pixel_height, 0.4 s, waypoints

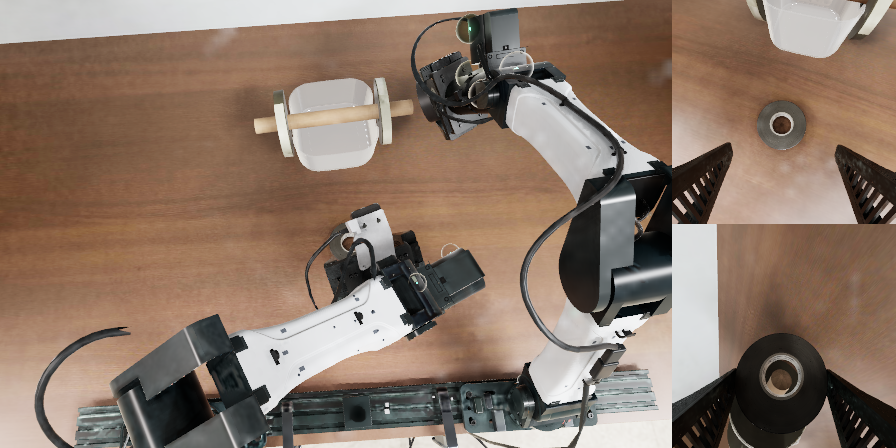R 159 689 454, -30 83 47, 40 56 -72, 76. L 35 700 186, -23 76 60, 93 -1 37, 92. Camera 791, -1 95 31, 100 1 0

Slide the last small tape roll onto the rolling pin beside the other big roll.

R421101102500495500459 L355255047497501503501
